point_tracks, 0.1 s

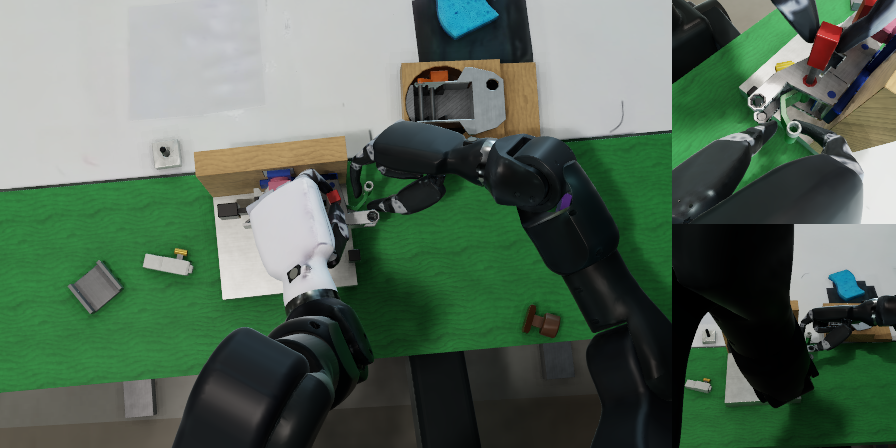R 34 -28 1143, -52 56 65, -72 -70 3, 14, tips 6 100 170, 8 134 185, -6 94 121, -25 98 124, -43 98 120. L -4 -29 1072, 41 -20 89, -45 -89 1, 12, tips 5 121 161, 5 158 167, 14 113 108, 34 116 106, 51 119 104. Camera 1218, 0 -13 -99
0: (422.0, 138.7, 1.065)
1: (374.7, 210.3, 1.143)
2: (354.2, 190.4, 1.144)
3: (0.006, 0.100, 0.170)
4: (0.008, 0.134, 0.185)
5: (-0.006, 0.094, 0.121)
6: (-0.025, 0.098, 0.124)
7: (-0.043, 0.098, 0.120)
10: (282.7, 219.2, 0.965)
11: (325.6, 185.5, 1.072)
12: (338.5, 210.8, 1.072)
13: (0.005, 0.121, 0.161)
14: (0.005, 0.158, 0.167)
15: (0.014, 0.113, 0.108)
16: (0.034, 0.116, 0.106)
17: (0.051, 0.119, 0.104)

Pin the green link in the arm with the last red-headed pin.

0: (427.6, 132.3, 1.061)
1: (381.6, 205.9, 1.139)
2: (357.0, 182.0, 1.140)
3: (0.006, 0.101, 0.170)
4: (0.008, 0.133, 0.184)
10: (282.7, 219.0, 0.965)
11: (328.1, 190.0, 1.072)
12: (336.2, 205.8, 1.072)
13: (0.004, 0.120, 0.162)
